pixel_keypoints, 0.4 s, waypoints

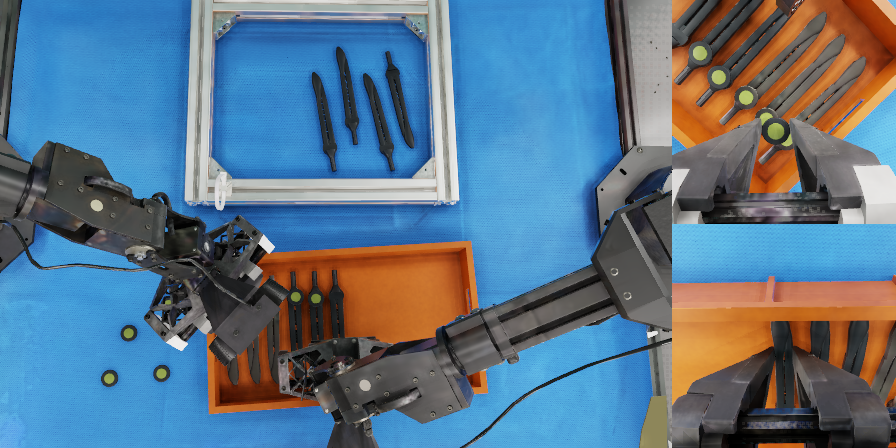R 6 168 753, -4 8 100, -100 6 -5, 12. L -115 96 715, 28 44 85, -65 74 -17, 20. Camera 787, 4 -19 -98

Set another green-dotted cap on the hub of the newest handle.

R510721500514696500496699500 L434531513464607510482577508
